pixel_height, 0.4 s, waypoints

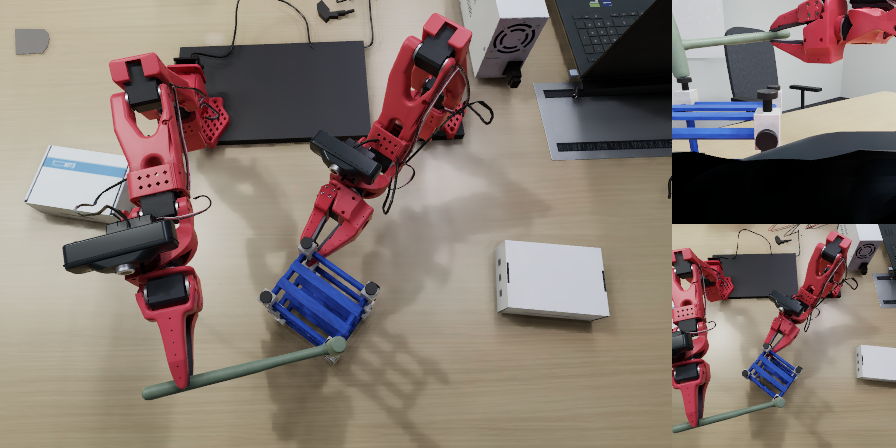R -132 391 11, 25 0 -97, -13 99 -3, 11. L -40 493 153, -59 -1 -81, -81 0 59, 6. Camera 616, 0 94 35, 100 0 0

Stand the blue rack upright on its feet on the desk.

R185373211493500503489 L304250124500500500494
